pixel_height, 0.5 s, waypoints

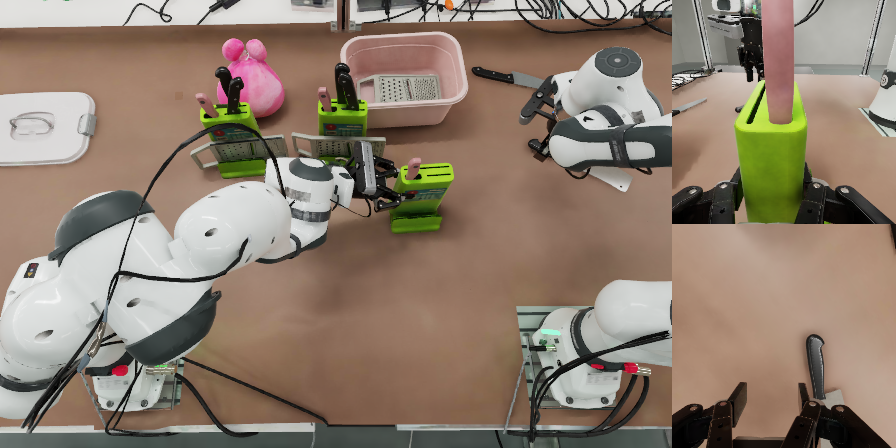R 527 906 508, 15 99 8, 63 -15 76, 52. L 166 899 400, 94 34 9, 9 2 -100, 49. Camera 1035, -1 95 32, 100 1 0

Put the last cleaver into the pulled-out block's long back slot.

R560140095484487498499 L408188135499501500460
